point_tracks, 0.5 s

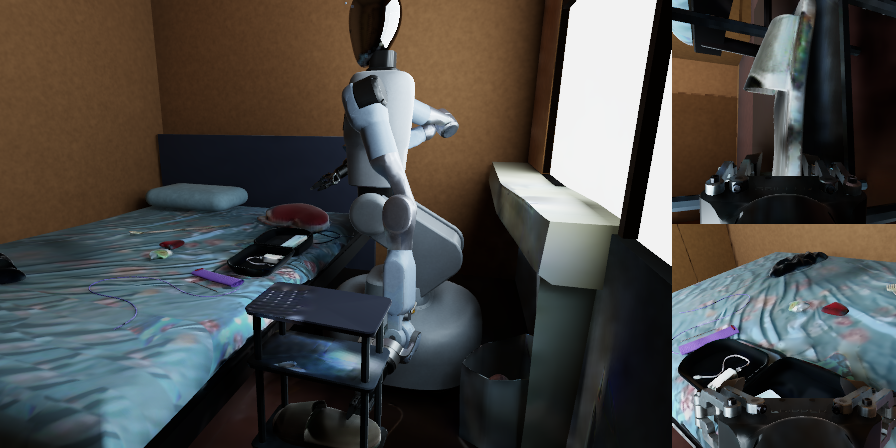R -92 -139 1769, -80 55 -23, -34 -12 93, 103. L 33 475 1033, -50 53 -68, 13 83 55, 44. Camera 905, 0 -97 -24
0: (337.0, 174.9, 1.797)
1: (318.3, 190.9, 1.712)
2: (309.5, 189.6, 1.827)
10: (372.0, 382.1, 1.115)
11: (351.2, 428.5, 1.050)
12: (348.4, 413.3, 1.015)

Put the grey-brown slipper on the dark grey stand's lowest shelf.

0: (336.9, 174.8, 1.796)
1: (318.3, 190.8, 1.712)
2: (309.4, 189.6, 1.827)
10: (383.8, 365.0, 1.163)
11: (364.8, 408.5, 1.098)
12: (362.4, 393.1, 1.063)
